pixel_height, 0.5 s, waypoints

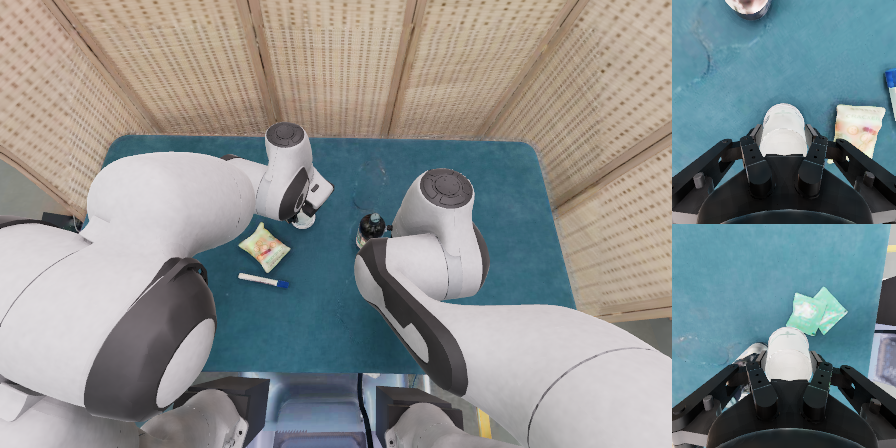R 149 700 200, 0 100 0, -8 0 -100, 60. L -86 806 363, 0 100 -1, -59 -1 -80, 60. Camera 869, 1 93 37, 100 -1 0

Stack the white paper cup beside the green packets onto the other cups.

R399256169500500500501 L303209060501500500501
